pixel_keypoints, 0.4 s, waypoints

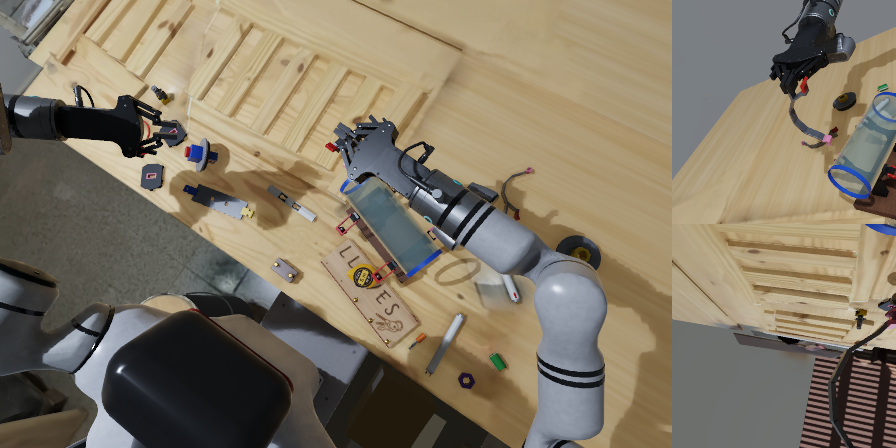R 11 -125 470, -71 -60 37, -60 79 13, 4. L -255 -144 523, 95 1 31, -13 92 36, 13. Camera 763, -10 -20 -97

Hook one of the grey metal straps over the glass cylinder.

R626467616576379610567391605 L241347500334374499334346502
